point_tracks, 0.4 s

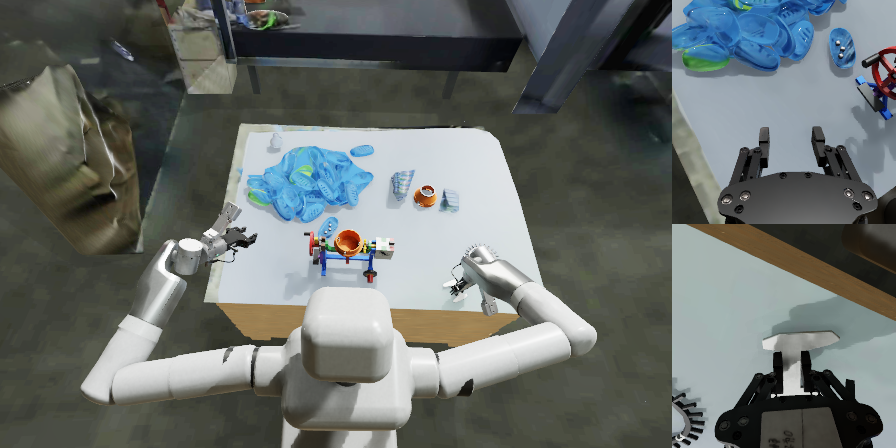R 446 244 1284, -1 53 85, -91 35 -22, 15. L -287 31 1154, 40 -23 89, 85 45 -26, 39. Camera 1243, 1 -51 -86
0: (469.8, 277.9, 1.182)
1: (463.0, 289.3, 1.288)
2: (454.9, 293.0, 1.280)
10: (222.9, 243.8, 1.048)
11: (255.2, 237.6, 1.147)
12: (240.9, 229.3, 1.162)

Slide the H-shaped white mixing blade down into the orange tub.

0: (471.8, 274.3, 1.162)
1: (463.3, 286.2, 1.268)
2: (457.4, 288.9, 1.262)
10: (222.9, 243.8, 1.048)
11: (255.2, 237.7, 1.147)
12: (240.8, 229.3, 1.162)
